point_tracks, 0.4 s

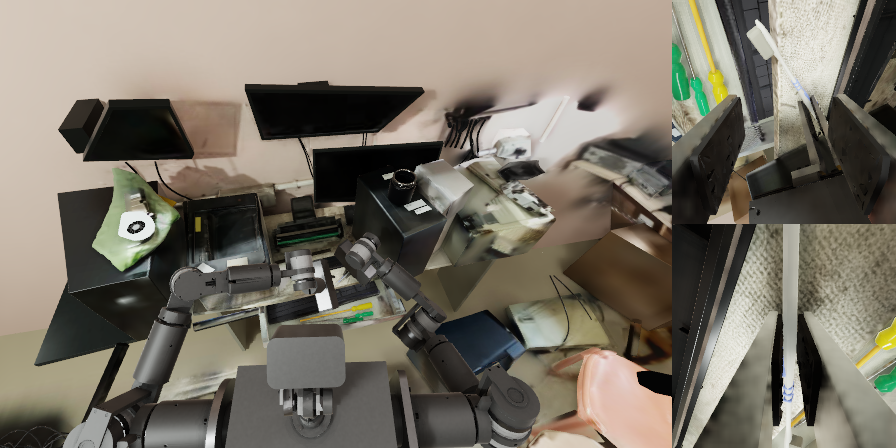R 44 190 1185, -20 46 87, 67 71 -22, 6. L -11 213 1087, 24 18 96, -25 -94 24, 44. Camera 1056, 1 -63 -77
0: (355.6, 262.8, 1.081)
1: (345.2, 271.3, 1.188)
2: (349.9, 276.4, 1.182)
10: (323.5, 285.2, 0.972)
11: (330.6, 275.9, 1.094)
12: (335.1, 293.9, 1.079)

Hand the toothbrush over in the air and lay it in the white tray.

0: (356.6, 262.6, 1.063)
1: (346.7, 271.5, 1.169)
2: (350.2, 275.6, 1.165)
10: (323.6, 286.0, 0.972)
11: (330.6, 276.6, 1.094)
12: (335.2, 294.7, 1.079)
